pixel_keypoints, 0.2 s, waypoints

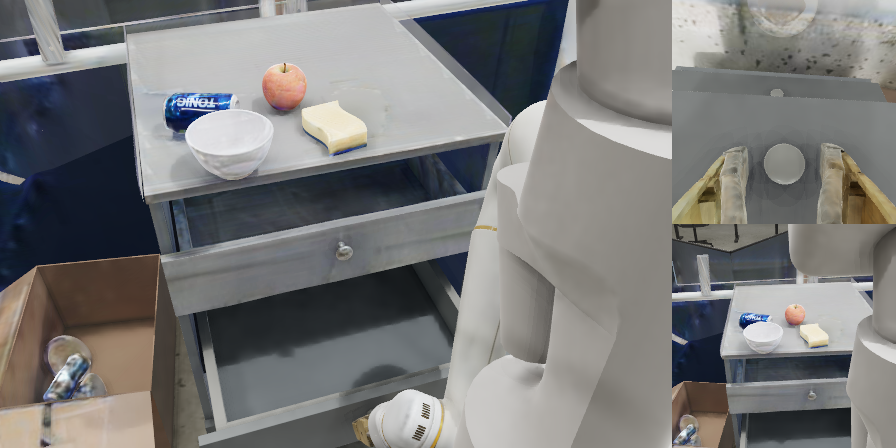R 70 349 1032, -22 29 93, -92 24 -29, 54. Camera 514, 0 -76 -64

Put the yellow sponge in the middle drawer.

R563791490561778492520801491
